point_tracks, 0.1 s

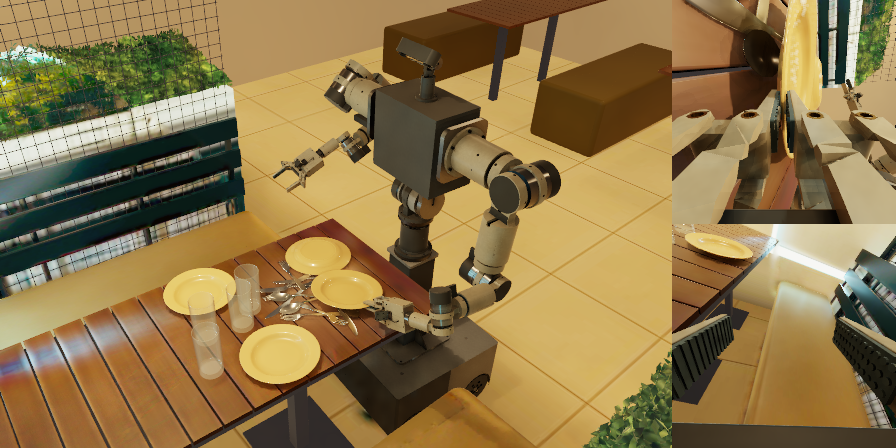R -210 -149 2282, -77 60 -23, -63 -64 44, 76. L 99 246 1852, -58 -10 81, -11 -97 -20, 5. Camera 1285, 0 -83 -56
0: (304.8, 165.7, 2.309)
1: (287.6, 192.1, 2.261)
2: (272.5, 176.5, 2.302)
10: (394.7, 313.3, 1.755)
11: (368.3, 300.9, 1.850)
12: (369.1, 308.7, 1.855)

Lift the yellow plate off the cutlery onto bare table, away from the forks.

10: (394.9, 310.4, 1.749)
11: (368.5, 298.9, 1.844)
12: (369.2, 305.2, 1.848)
